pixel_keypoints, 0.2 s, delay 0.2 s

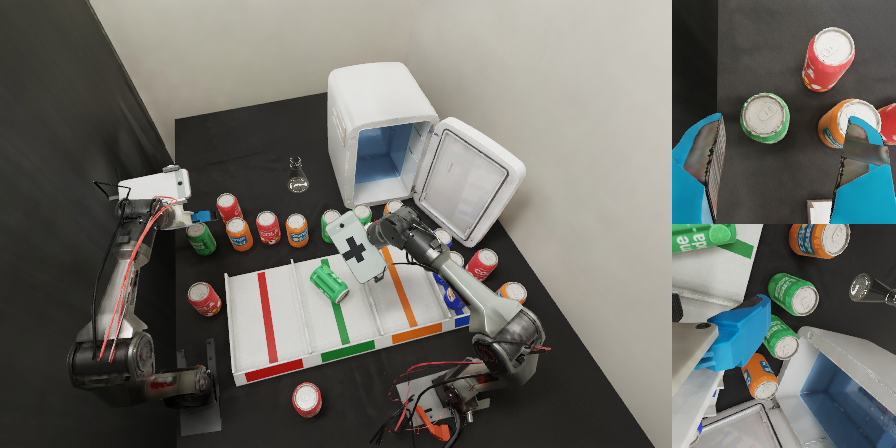R 51 64 927, -30 18 94, -49 -87 1, 81. L -390 -14 933, -13 2 99, 98 -16 13, 74. Camera 971, 2 -56 -83

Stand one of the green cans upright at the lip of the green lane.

R536532497531560501508522496 L334480498364475498332483498
